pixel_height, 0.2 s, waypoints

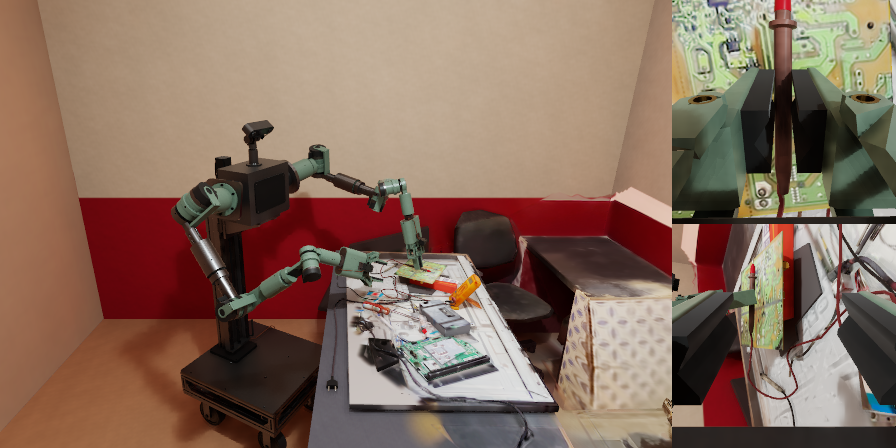R 167 714 1450, 78 43 46, -25 88 -41, 50. L 333 766 1617, 22 96 -17, -61 0 -80, 8. Base. Head 0 40. Camera 874, 0 34 94, 100 0 0

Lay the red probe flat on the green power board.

R382272160500500500502 L418265105500500500492 B500500500
